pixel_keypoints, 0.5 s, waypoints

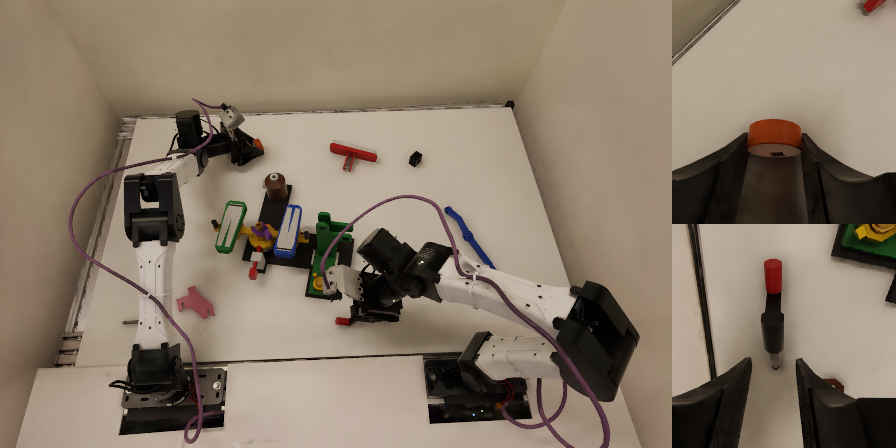R 75 177 897, -47 47 75, -6 -86 50, 35. L -220 -216 1197, 85 -30 45, 50 74 -46, 40. Camera 945, -1 -51 -86

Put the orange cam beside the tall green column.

R595601476561656475557614481 L396374408442371433431361433
